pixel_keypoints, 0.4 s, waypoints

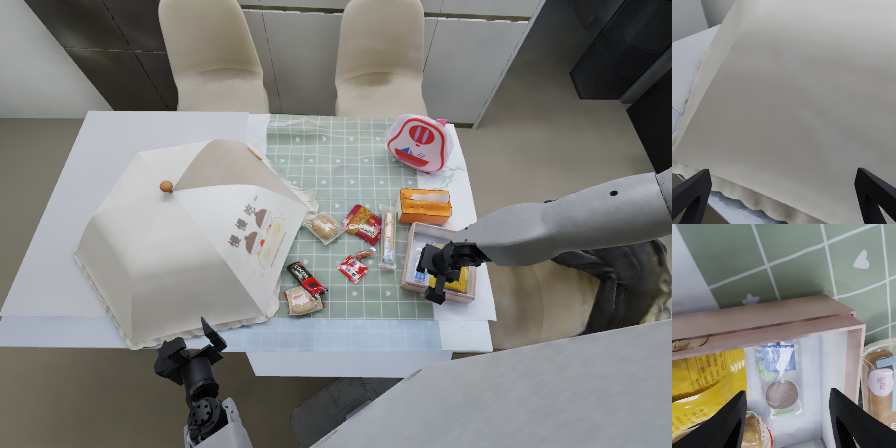R 252 129 914, -17 38 91, -93 -38 -2, 51. L -345 251 761, -52 -56 65, 84 -50 24, 89. Base. Head -32 64. Camera 964, 0 -43 -90

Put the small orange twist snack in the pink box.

R595535482587566481568547491 L364730499373643500328683500 B500500500 E501500
